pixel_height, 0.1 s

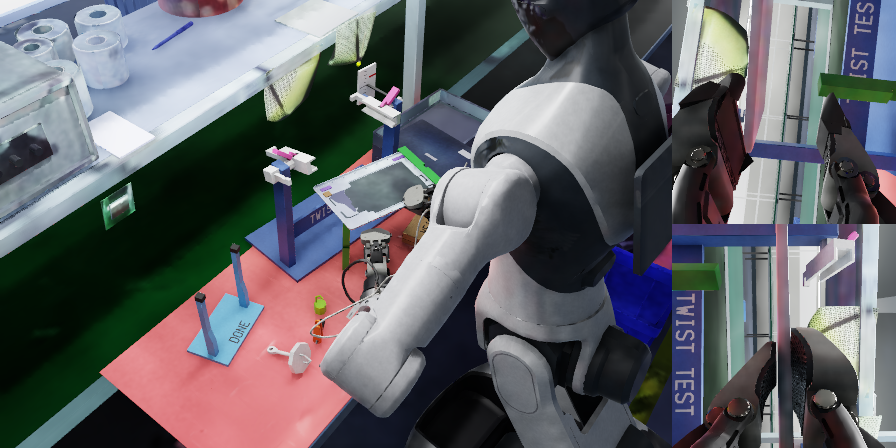R 152 909 1009, -100 -3 2, 3 -100 -1, 7. L 84 933 915, 1 -4 100, 11 99 3, 39. Camera 1140, 0 69 72, 100 0 0

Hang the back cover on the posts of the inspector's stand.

R406202232501499500493 L377238216499501503499
